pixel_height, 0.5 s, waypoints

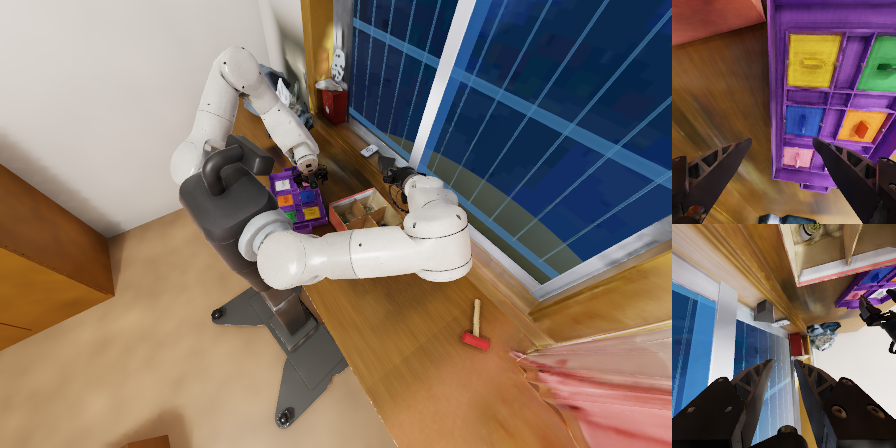R 222 629 700, -17 40 90, -99 -5 -16, 30. L -104 817 796, 1 96 29, -95 10 -28, 81. Camera 913, 0 82 58, 100 0 0

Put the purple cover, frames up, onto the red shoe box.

R396168285500500500501 L308210106493502504501
